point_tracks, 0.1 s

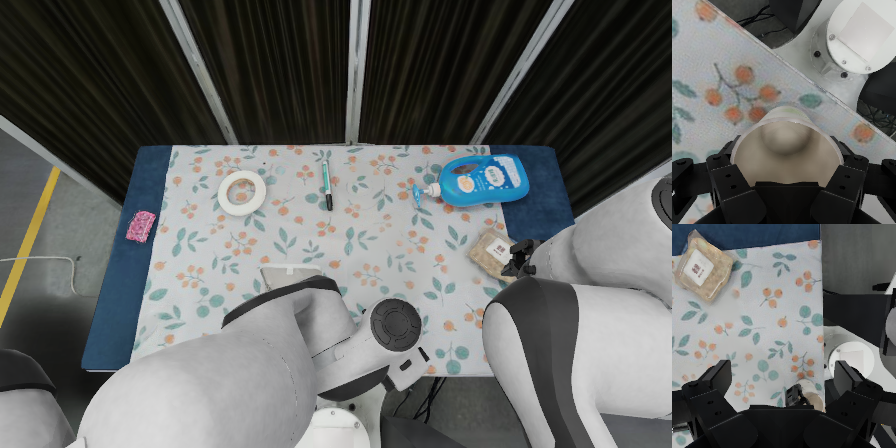R 269 120 553, 3 39 92, -9 92 -39, 85. L 80 256 773, 1 38 92, -82 53 -22, 66. Camera 873, -1 -38 -92
0: (552.0, 283.6, 0.443)
1: (508.0, 269.4, 0.574)
2: (514.6, 337.9, 0.533)
10: (379.3, 338.3, 0.663)
11: (357.3, 355.6, 0.764)
12: (389.1, 331.3, 0.783)

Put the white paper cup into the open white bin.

10: (379.0, 335.3, 0.625)
11: (355.1, 352.6, 0.728)
12: (390.2, 329.7, 0.744)
